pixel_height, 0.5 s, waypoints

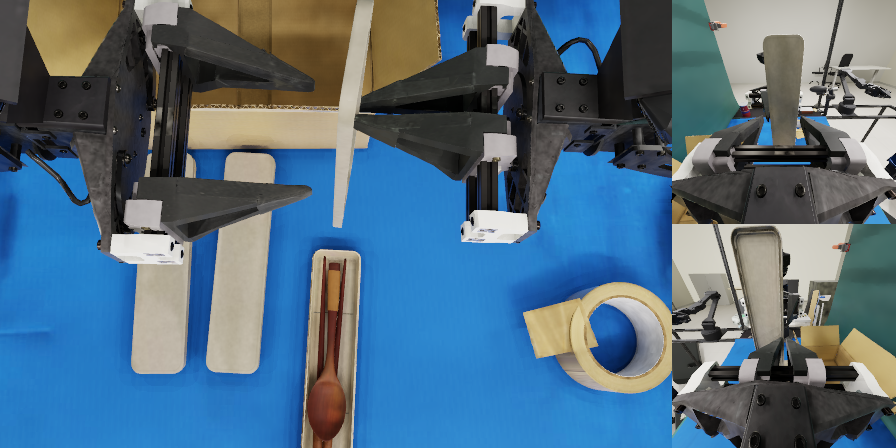R 29 361 149, -100 1 5, 5 0 100, 2. L -19 339 127, 100 2 -3, -3 1 -100, 60. Camera 681, 2 98 21, 100 -2 0

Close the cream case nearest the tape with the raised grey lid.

R371114320500500500498 L305137349499501498501
